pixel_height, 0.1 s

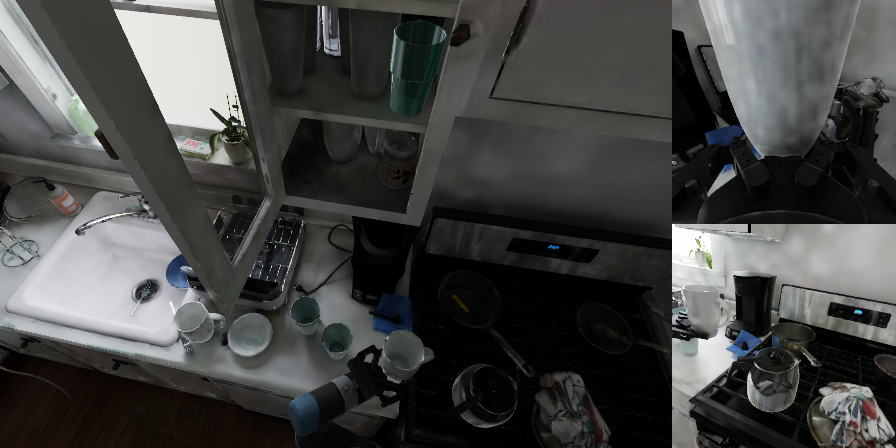R 168 955 252, 84 29 46, 48 0 -88, 78. Camera 1131, 0 80 60, 100 0 0

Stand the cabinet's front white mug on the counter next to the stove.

R391370117501501500460
